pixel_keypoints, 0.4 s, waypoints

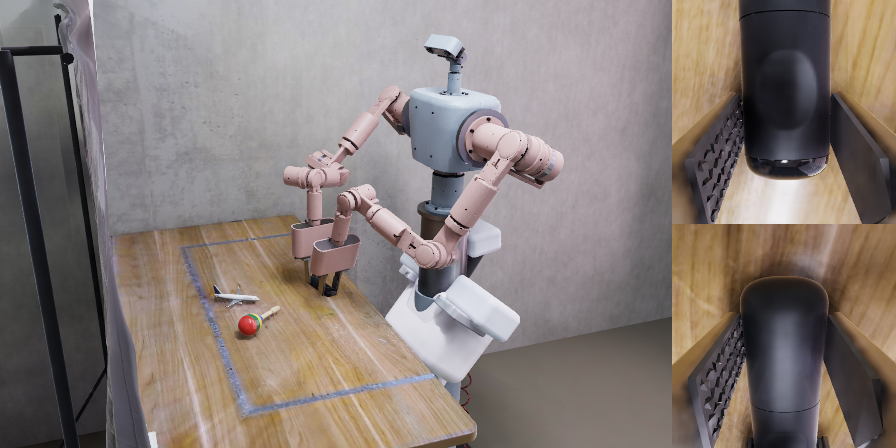R -70 169 2016, -1 93 35, 85 -17 49, 38. L -24 200 1949, -16 80 57, 85 -18 50, 41. Camera 873, 0 -94 -34

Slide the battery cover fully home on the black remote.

R478527499467582497489575502 L498552500498594499486599501
